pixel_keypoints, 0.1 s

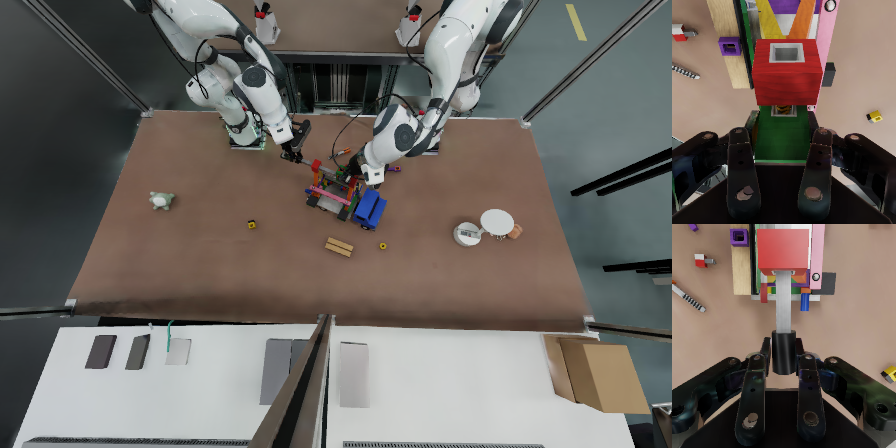R -164 -281 905, 18 37 91, -42 87 -26, 24. L 26 -201 871, -44 9 89, -43 85 -30, 40. Camera 1053, 0 -31 -95

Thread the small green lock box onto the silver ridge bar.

R452368501463399495461404501 L516411505500429512502423498
